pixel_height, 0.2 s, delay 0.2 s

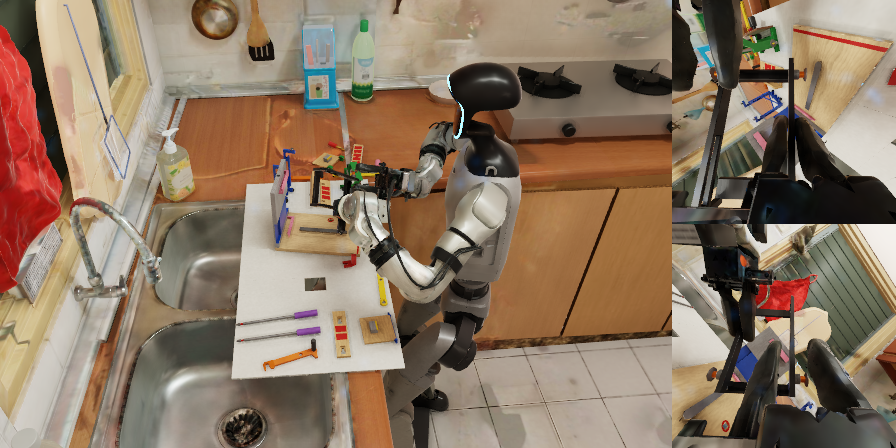R 54 751 1067, -84 -40 -36, 8 -74 66, 28. L 6 789 1002, -30 62 72, -8 74 -67, 6. Camera 919, 0 64 77, 100 0 0

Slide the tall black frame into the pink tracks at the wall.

R362178168498499498501 L337209131496500502494
